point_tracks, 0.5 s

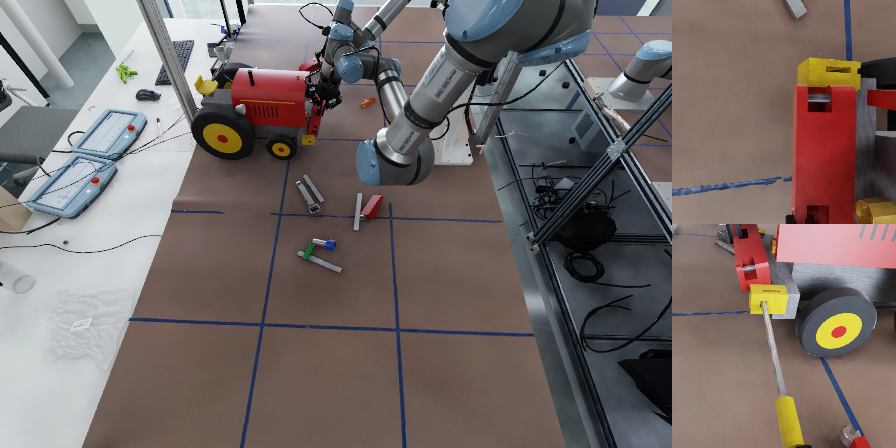R -59 -674 1551, -33 93 16, -94 -34 3, 0. L -57 -438 1341, -25 55 80, -97 -21 -15, 8. Camera 1009, 0 -56 -83
0: (331.7, 48.2, 1.532)
1: (325.1, 75.8, 1.551)
2: (320.8, 74.3, 1.552)
10: (328.3, 85.2, 1.246)
11: (317.8, 111.1, 1.339)
12: (324.9, 113.0, 1.343)

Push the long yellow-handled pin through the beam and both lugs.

0: (331.3, 50.5, 1.519)
1: (324.6, 78.3, 1.538)
2: (320.4, 76.8, 1.539)
10: (328.6, 85.8, 1.247)
11: (319.1, 112.0, 1.341)
12: (324.1, 113.3, 1.344)
